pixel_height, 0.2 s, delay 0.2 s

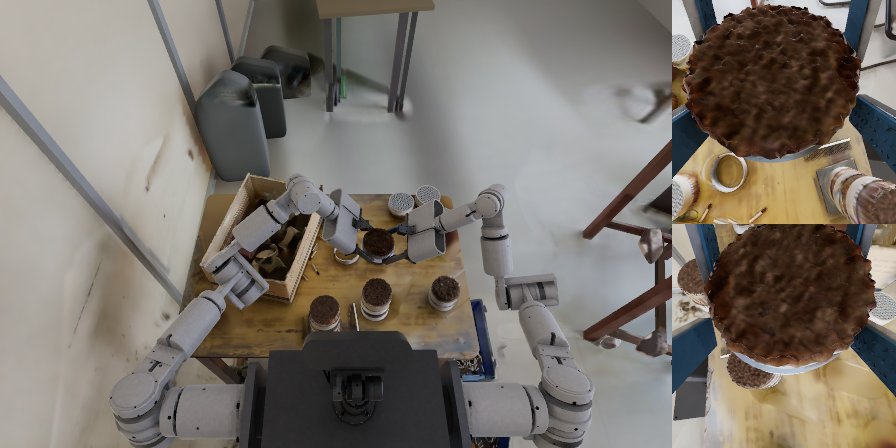R 147 1014 587, -66 74 8, 12 0 99, 88. L 95 1012 593, 61 79 -8, -13 0 -99, 87. Camera 1362, -1 84 55, 100 1 0

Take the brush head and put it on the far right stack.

R388246349500500500496 L370244350500500500507
